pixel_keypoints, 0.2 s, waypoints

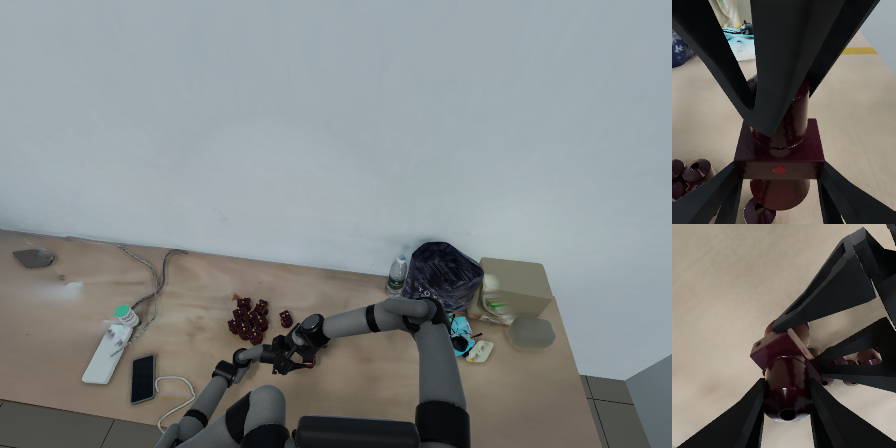R -89 396 1104, 3 66 75, -79 -44 42, 28. L -104 428 1143, 97 18 15, -3 75 -66, 47. Camera 1240, 1 -67 -74

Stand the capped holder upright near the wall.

R468667503474696507470690497 L430695503467706515468696489
